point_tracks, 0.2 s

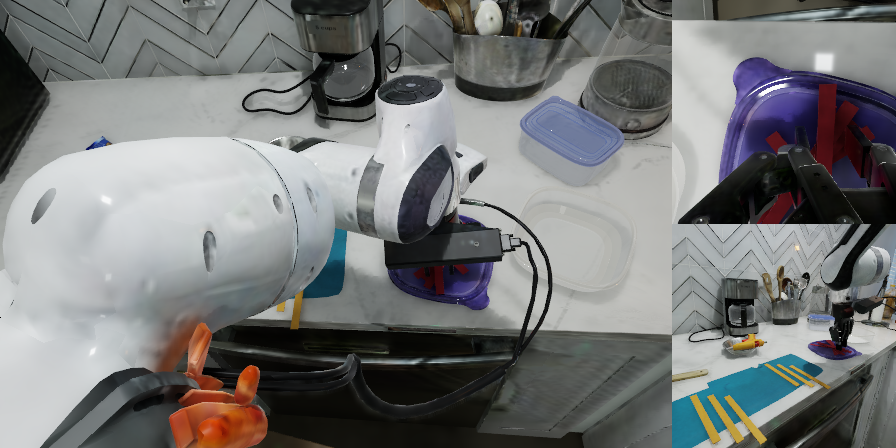R 163 68 748, 25 62 74, -96 10 24, 33. Camera 702, -12 -57 -81
0: (431.2, 219.6, 0.659)
1: (456.1, 265.6, 0.742)
2: (422.0, 268.3, 0.755)

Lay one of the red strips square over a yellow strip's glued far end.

0: (428.4, 221.9, 0.663)
1: (454.7, 265.9, 0.746)
2: (421.4, 268.9, 0.759)
